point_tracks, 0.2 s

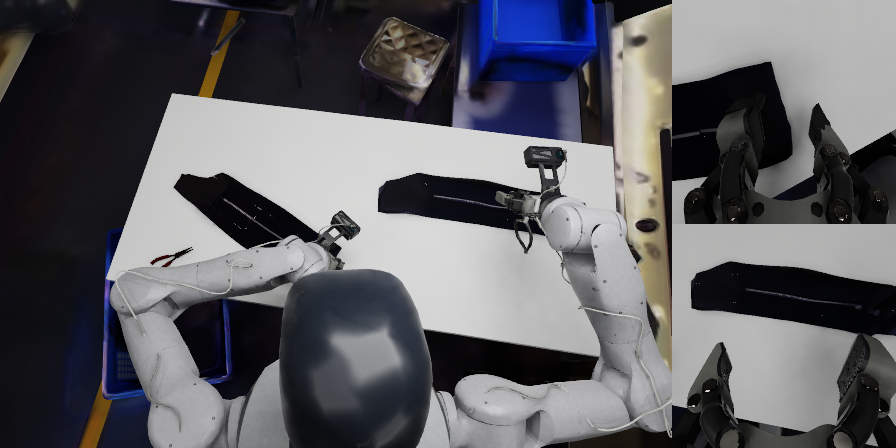R 412 -62 951, -4 -31 95, 100 3 5, 102. L -4 89 1106, 29 3 96, 71 66 -24, 39. Camera 1144, -1 -34 -94
0: (548.0, 210.9, 0.836)
1: (493.8, 195.1, 0.948)
2: (547.1, 196.9, 0.953)
10: (319.2, 260.8, 0.991)
11: (342.5, 266.3, 1.099)
12: (326.5, 250.8, 1.113)

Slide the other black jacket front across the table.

0: (556.8, 208.8, 0.848)
1: (508.5, 196.2, 0.966)
2: (556.9, 203.5, 0.964)
10: (326.4, 255.5, 0.996)
11: (349.1, 260.1, 1.104)
12: (331.7, 245.3, 1.118)
